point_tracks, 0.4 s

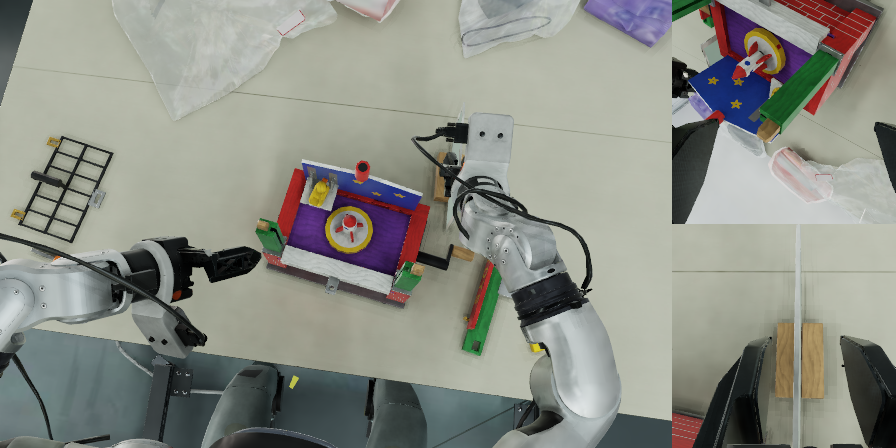R 171 -85 772, 5 -50 87, 100 9 -1, 36. L -123 35 646, 59 -12 80, -80 1 60, 82. Camera 837, 0 -24 -97
0: (481.0, 201.8, 0.668)
1: (445.1, 157.5, 0.773)
2: (487.5, 161.1, 0.772)
10: (129.1, 276.6, 0.550)
11: (193.6, 254.7, 0.676)
12: (258.0, 257.1, 0.615)

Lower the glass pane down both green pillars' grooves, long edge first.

0: (477.9, 194.9, 0.669)
1: (445.4, 151.1, 0.773)
2: (487.4, 155.7, 0.772)
10: (107.3, 271.2, 0.549)
11: (191.6, 264.0, 0.670)
12: (244.4, 255.9, 0.598)
